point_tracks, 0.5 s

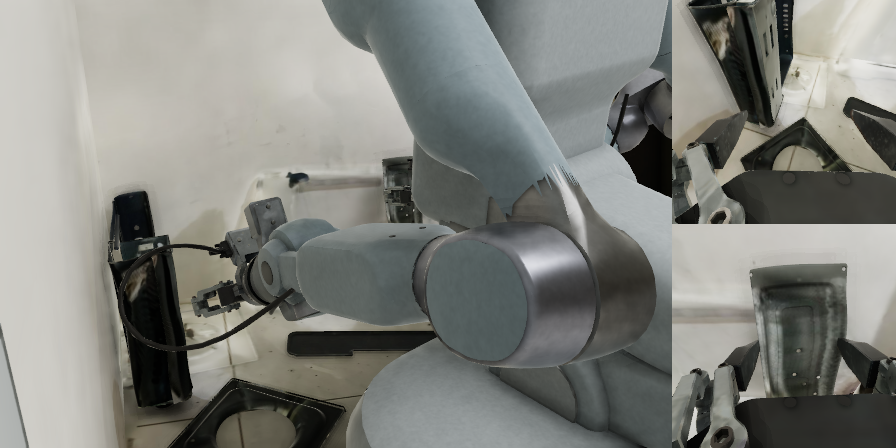R 138 -69 1467, -28 -11 95, 96 -11 27, 78. L -155 111 1034, -42 24 88, 85 -22 47, 101. Camera 762, 0 -91 -42
0: (425.6, 194.9, 1.353)
1: (380.1, 193.2, 1.454)
2: (424.4, 188.4, 1.480)
10: (256.2, 286.9, 0.929)
11: (267.2, 289.2, 1.062)
12: (190.1, 311.7, 1.005)

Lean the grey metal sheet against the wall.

0: (422.8, 199.8, 1.381)
1: (379.6, 194.2, 1.482)
2: (420.1, 189.5, 1.506)
